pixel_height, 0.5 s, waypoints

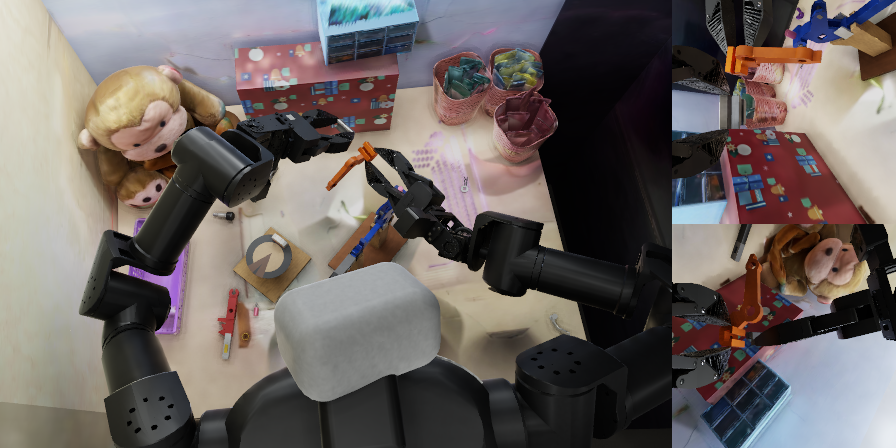R 57 988 515, -58 16 80, 57 -61 54, 25. L -5 970 572, 62 61 49, -66 6 75, 41. Camera 1266, -2 93 35, 100 2 0

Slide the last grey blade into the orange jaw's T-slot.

R374158278500500500475 L348131299500500499459
